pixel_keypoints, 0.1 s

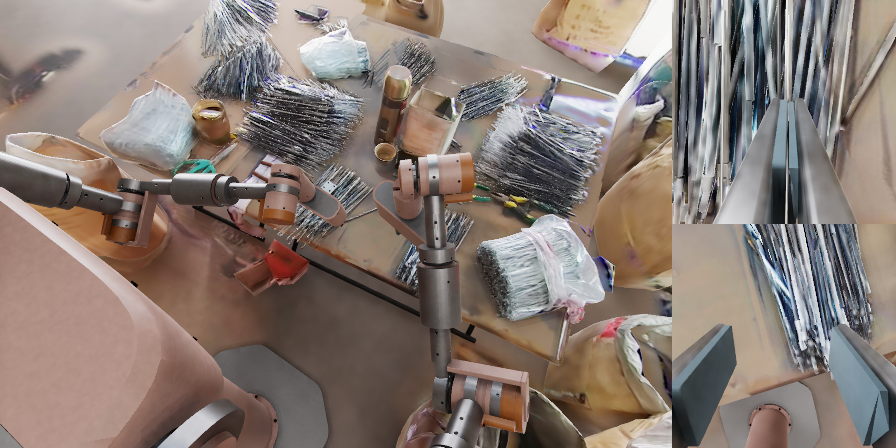R 154 28 822, 19 32 93, 69 63 -36, 46. L -23 -27 950, 21 21 95, 81 51 -29, 0. Camera 837, 0 -50 -86

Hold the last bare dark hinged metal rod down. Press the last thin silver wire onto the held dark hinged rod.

R573492500561504501587537499 L477463500496489498484478502
